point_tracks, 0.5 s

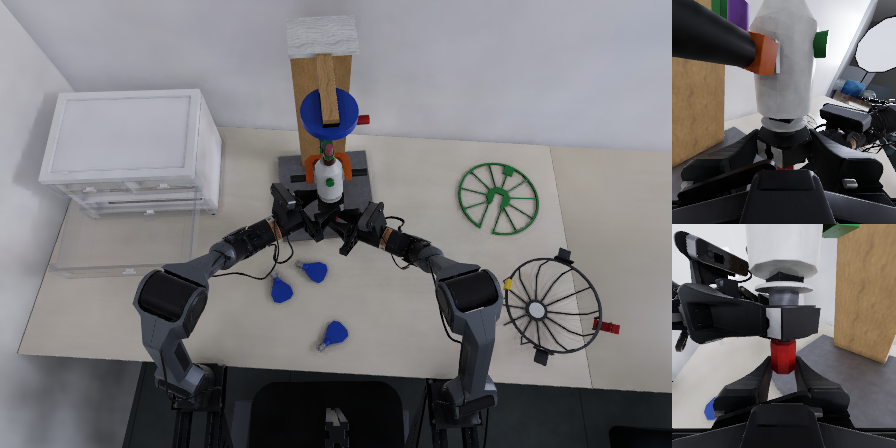R -7 -16 1028, -88 -36 30, 47 -70 53, 28. L -20 -51 978, 85 -43 31, 53 65 -54, 62. Camera 1088, 2 -37 -93
0: (377.3, 235.5, 0.992)
1: (328.4, 224.4, 1.015)
2: (337.5, 210.9, 1.041)
10: (282.2, 224.3, 0.941)
11: (336.8, 213.2, 0.956)
12: (318.6, 191.5, 1.000)

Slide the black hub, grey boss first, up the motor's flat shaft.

0: (377.7, 231.9, 0.981)
1: (331.0, 216.5, 1.012)
2: (335.0, 210.9, 1.022)
10: (282.4, 224.4, 0.941)
11: (332.2, 207.6, 0.967)
12: (323.2, 196.9, 0.989)
